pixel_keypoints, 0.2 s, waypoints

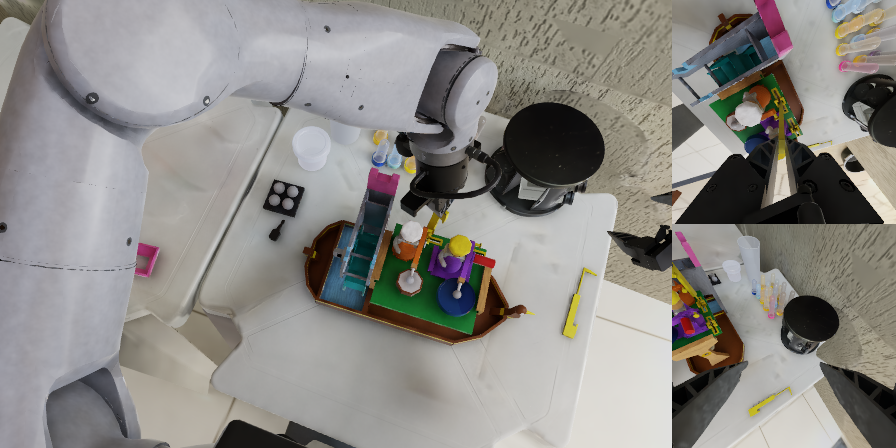R 430 -10 664, -24 -21 95, 80 -59 7, 82. L 163 -15 693, 19 55 81, 70 -66 28, 6. Camera 897, 0 -39 -92

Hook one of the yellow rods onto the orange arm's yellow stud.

R872519500770522500826456500 L609405504612479501603491504
